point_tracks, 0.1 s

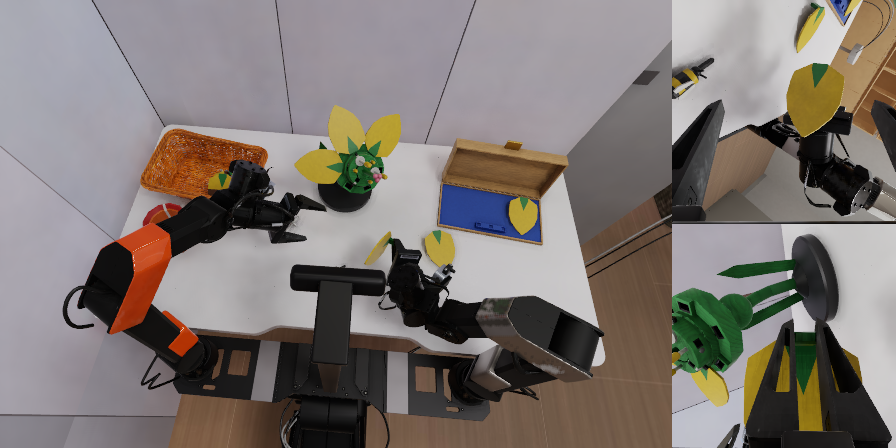R 136 46 857, -10 -68 73, -16 73 66, 12. L -53 -1 824, 81 14 57, 50 -67 -55, 92. Camera 889, 1 -46 -89
0: (407.7, 285.8, 0.770)
1: (397.3, 238.9, 0.846)
2: (393.5, 248.8, 0.868)
10: (261.4, 215.2, 0.756)
11: (324.1, 205.6, 0.793)
12: (300.6, 240.1, 0.854)

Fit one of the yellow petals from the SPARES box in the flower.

0: (383.8, 292.8, 0.766)
1: (372.3, 246.1, 0.843)
2: (368.3, 251.8, 0.855)
10: (278.6, 225.9, 0.768)
11: (342.6, 222.8, 0.784)
12: (318.9, 256.3, 0.849)
